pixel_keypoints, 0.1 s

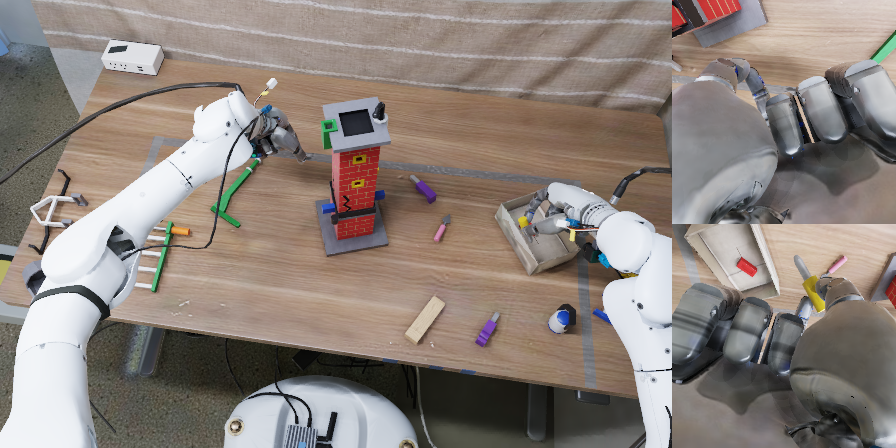R 351 2 1027, -33 47 82, -44 68 -58, 11, tips -44 -152 230, -44 -171 231, -20 -143 135, 1 -143 131, 21 -149 124. L -67 -134 1164, 43 72 54, -37 -41 83, 0, tips -57 161 212, -58 167 214, -32 149 122, -11 151 120, 9 156 112. Camera 1116, 0 -48 -88

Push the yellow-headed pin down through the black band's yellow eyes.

R725437503681480499678491506t500500500i500500500 L441334500t500499500i500500500
